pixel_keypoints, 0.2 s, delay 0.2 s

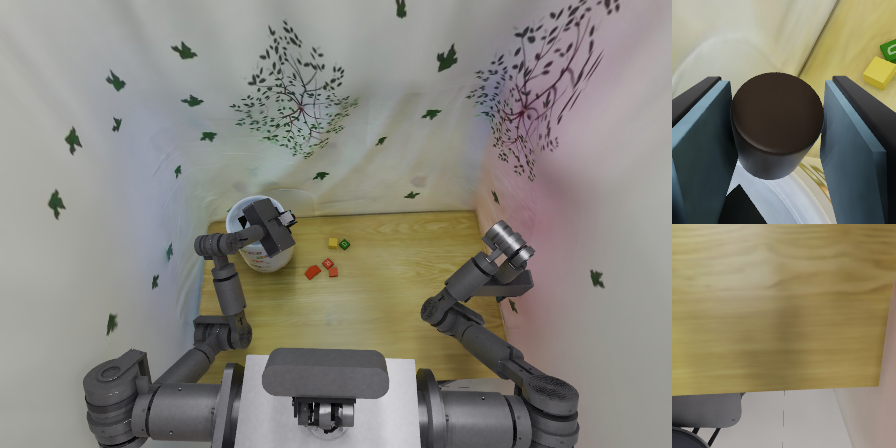R 412 203 1063, 2 48 88, 100 0 -3, 82. L -143 -14 1137, 38 -22 90, 51 86 0, 28. Camera 1266, -1 -48 -88

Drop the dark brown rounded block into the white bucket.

R660586500627607500663608500 L410502514439488506429481512
